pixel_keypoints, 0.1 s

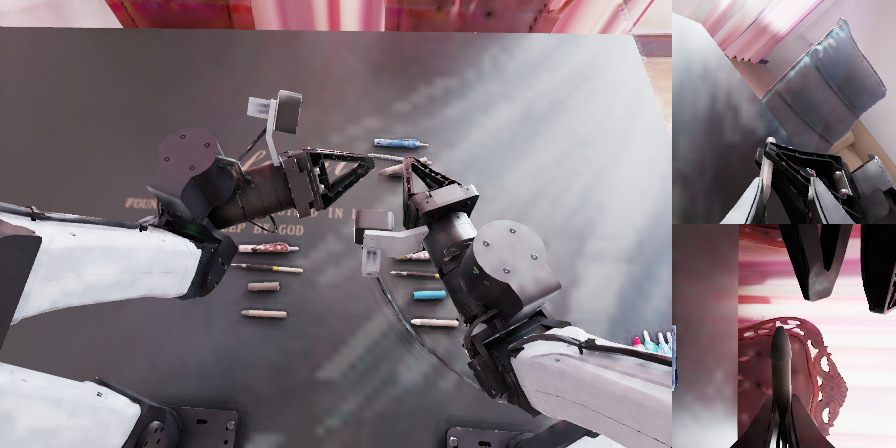R 94 -68 474, -32 -82 49, -7 -49 -87, 7. L 28 -72 452, 95 -29 11, 19 25 -95, 23. Camera 557, -3 -42 -91

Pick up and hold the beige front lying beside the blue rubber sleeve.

R622531473577407456579393466 L426453498528413503520407493
